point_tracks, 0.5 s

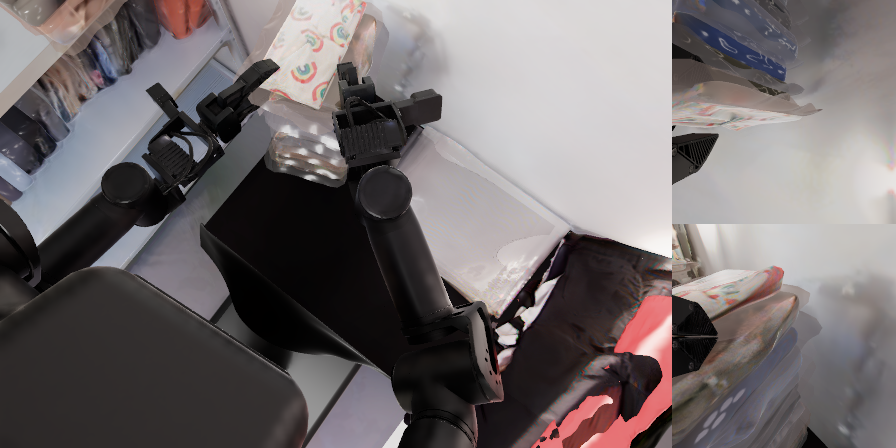R 16 -298 776, -17 -70 70, 11 69 71, 0. L -123 -290 767, 69 -70 19, 4 -23 -97, 37. Camera 1044, 0 -18 -98
0: (356.7, 100.1, 0.692)
1: (343.5, 65.5, 0.768)
2: (344.5, 75.5, 0.783)
10: (225.9, 113.5, 0.744)
11: (270.5, 64.2, 0.740)
12: (273.8, 81.8, 0.795)

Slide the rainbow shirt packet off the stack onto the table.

0: (357.4, 102.1, 0.696)
1: (344.4, 68.3, 0.774)
2: (345.4, 78.2, 0.788)
10: (222.2, 112.7, 0.739)
11: (267.5, 67.3, 0.750)
12: (269.2, 76.3, 0.778)
